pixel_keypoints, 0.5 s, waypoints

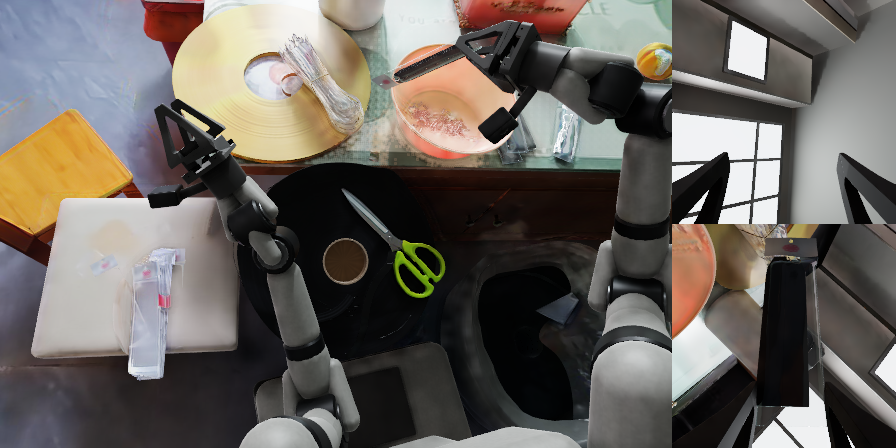R 192 -250 620, -70 -44 56, -59 -8 -80, 42. L -226 -156 597, -54 -77 -33, 6 36 -93, 68. Camera 719, 11 -37 -92

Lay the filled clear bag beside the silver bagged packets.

R746286531670256513668222528 L392437501328336505346327498
